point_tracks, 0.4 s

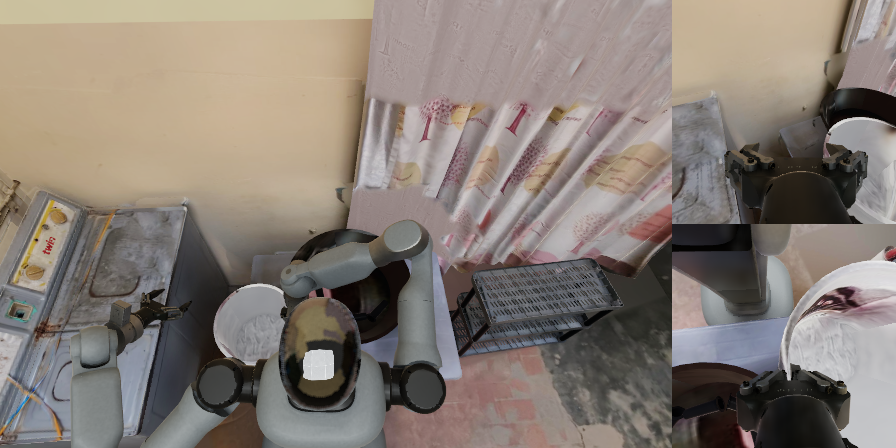R -150 367 1312, -14 68 72, -99 -16 -4, 5. L -496 223 1182, 30 -27 92, 92 32 -21, 102. Camera 1560, 2 -56 -83
0: (295.1, 311.4, 1.226)
1: (296.5, 329.7, 1.312)
2: (289.5, 328.6, 1.311)
10: (149.7, 313.3, 1.072)
11: (194.8, 301.9, 1.169)
12: (162.5, 287.9, 1.195)

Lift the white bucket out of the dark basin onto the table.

0: (293.3, 315.8, 1.264)
1: (293.9, 333.0, 1.351)
2: (288.3, 332.2, 1.350)
